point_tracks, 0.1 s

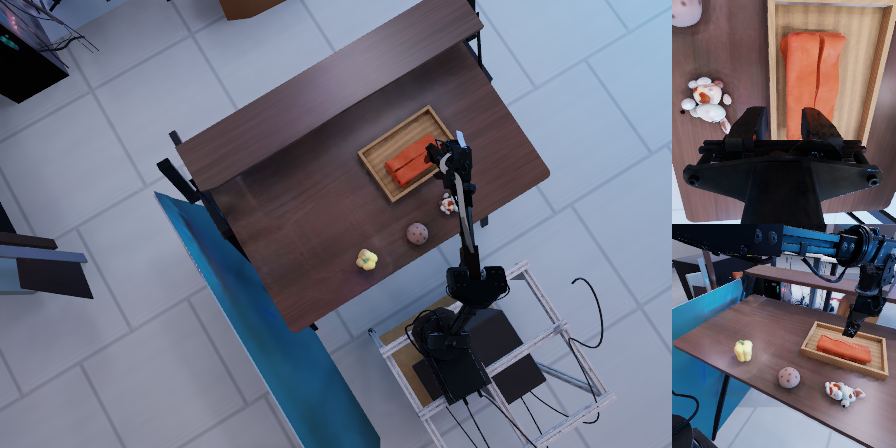R 233 -136 1073, -8 4 100, -56 -83 -1, 29. Camera 1171, 0 -12 -99
0: (451.9, 156.6, 0.953)
1: (440.5, 175.0, 1.073)
2: (428.8, 157.7, 1.072)

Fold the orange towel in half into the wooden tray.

done
